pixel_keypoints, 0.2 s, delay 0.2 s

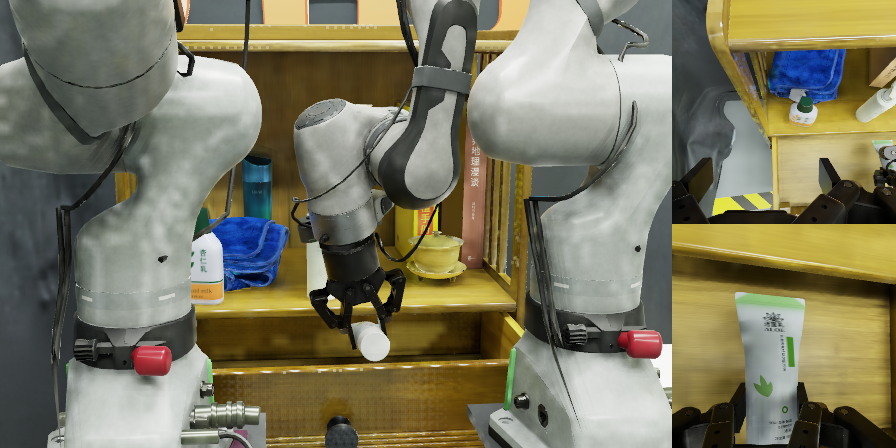R 46 162 1227, 19 87 45, 97 -25 7, 43. L -275 -221 1122, -4 75 66, 100 1 5, 88. Camera 416, 0 -98 -22

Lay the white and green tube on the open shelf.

R565499489565608494578598498
